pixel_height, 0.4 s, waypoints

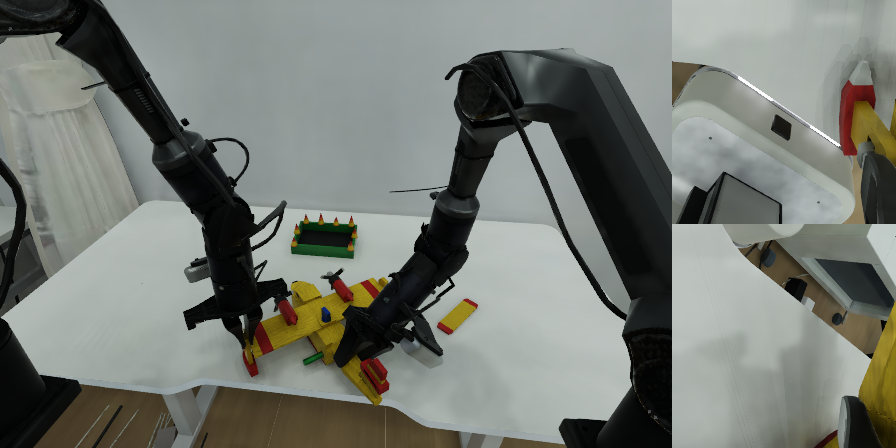R 20 468 355, -62 71 -34, -62 -71 -34, 30. L -141 431 371, 0 100 -1, 87 0 49, 7. Camera 511, 0 52 85, 100 0 0

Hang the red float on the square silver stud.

R349360043500500500470 L244334084500501500511
